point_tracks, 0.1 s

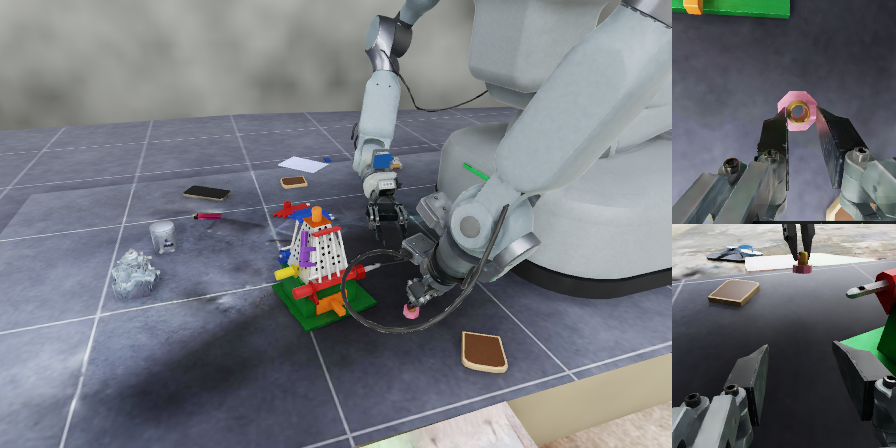R 131 44 955, 11 74 -67, -99 3 -14, 45. L 143 146 768, -17 51 84, 85 -36 39, 19. Camera 584, 0 -88 -48
0: (383.7, 205.9, 1.036)
1: (407.6, 242.7, 0.960)
2: (379.7, 243.7, 0.951)
10: (438.7, 277.3, 0.667)
11: (422.4, 299.5, 0.776)
12: (405.9, 308.6, 0.761)

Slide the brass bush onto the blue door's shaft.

0: (383.6, 205.9, 1.035)
1: (407.3, 242.7, 0.960)
2: (380.0, 243.7, 0.951)
10: (441.7, 271.8, 0.684)
11: (416.5, 288.1, 0.794)
12: (409.7, 294.6, 0.786)
